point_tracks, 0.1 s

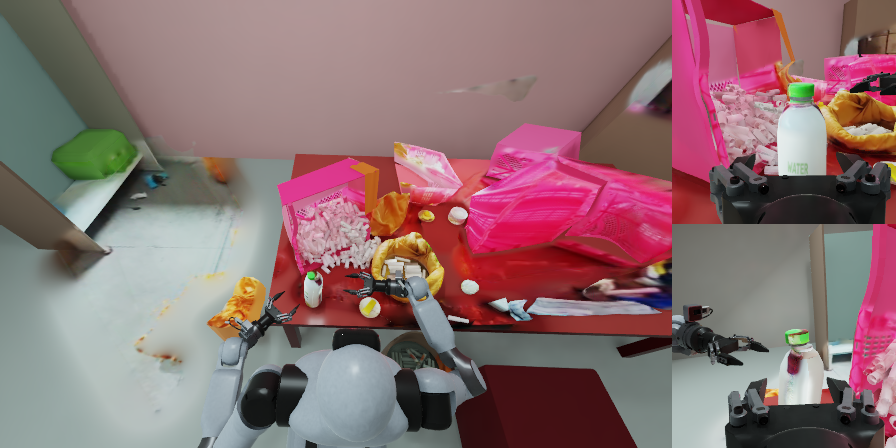R 42 255 1154, -98 -4 18, 15 -73 67, 69. L -190 319 1150, 63 -49 61, 77 50 -40, 90. Camera 1294, 2 -62 -78
0: (373.8, 285.4, 1.132)
1: (344.5, 292.3, 1.124)
2: (347.1, 274.3, 1.183)
10: (270.1, 317.5, 1.077)
11: (300.9, 306.0, 1.128)
12: (283.0, 290.4, 1.172)

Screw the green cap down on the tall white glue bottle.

0: (366.9, 279.4, 1.148)
1: (338.6, 288.5, 1.129)
2: (339.5, 270.4, 1.187)
10: (271.9, 315.2, 1.084)
11: (302.9, 304.3, 1.128)
12: (285.6, 288.1, 1.173)
